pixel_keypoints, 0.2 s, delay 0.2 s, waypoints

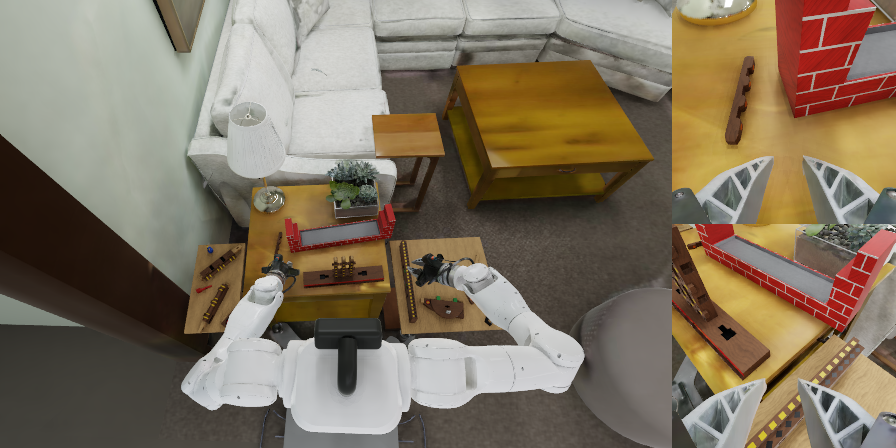R 291 162 1330, -54 -8 84, 67 -65 37, 31. L -209 163 1455, 8 -27 96, 100 5 -6, 22. Camera 1389, -1 -50 -87

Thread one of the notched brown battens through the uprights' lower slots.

R601573500574569501579558498 L433571511445554510438553509
